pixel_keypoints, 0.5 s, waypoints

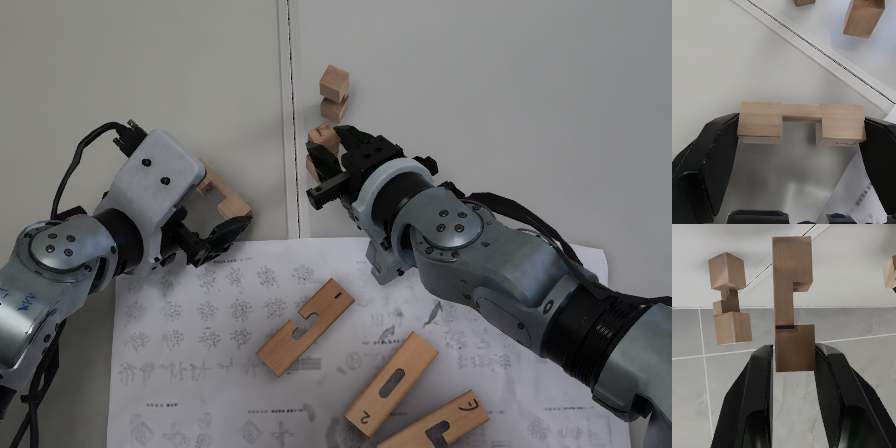R -7 -67 682, -51 -48 71, -84 47 -28, 19. L -104 -24 722, 57 -33 75, 70 68 -23, 65. Camera 708, 0 -31 -95

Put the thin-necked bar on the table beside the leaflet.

R568480503501365500481382510 L270530499395482505362432492
